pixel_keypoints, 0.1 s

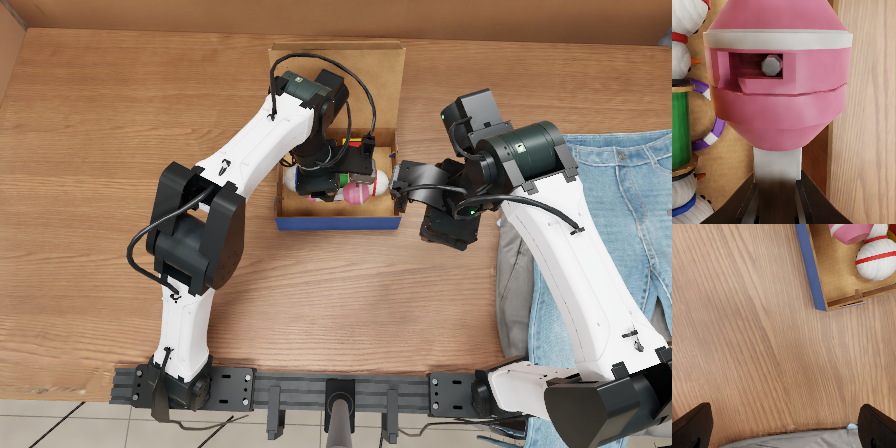R 142 -10 720, -22 25 94, 27 -91 30, 64. L -15 -53 881, 20 51 83, -1 85 -52, 16. Camera 910, 0 -33 -94

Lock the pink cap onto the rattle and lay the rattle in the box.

R635452500590531499602450501 L477406540492472540492459530
